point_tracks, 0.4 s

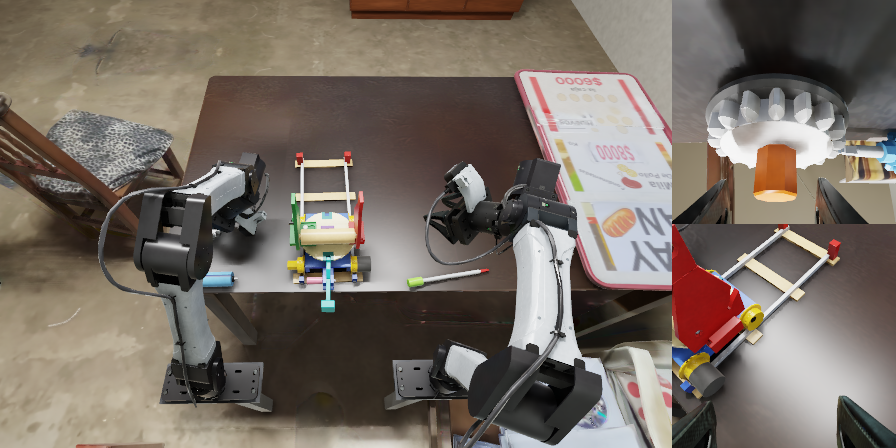R 210 -28 716, -58 -15 80, 70 -61 38, 59. L -326 -14 910, -68 28 67, -11 87 -48, 43. Camera 843, 2 -51 -86
0: (494.2, 218.5, 0.619)
1: (427.4, 221.9, 0.700)
2: (450.0, 198.9, 0.731)
10: (232.8, 203.7, 0.829)
11: (206.9, 229.3, 0.895)
12: (213.6, 208.4, 0.925)

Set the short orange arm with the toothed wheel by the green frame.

0: (494.3, 218.6, 0.619)
1: (427.3, 222.2, 0.700)
2: (450.3, 198.8, 0.731)
10: (230.7, 205.5, 0.841)
11: (204.9, 231.3, 0.905)
12: (212.0, 211.0, 0.936)
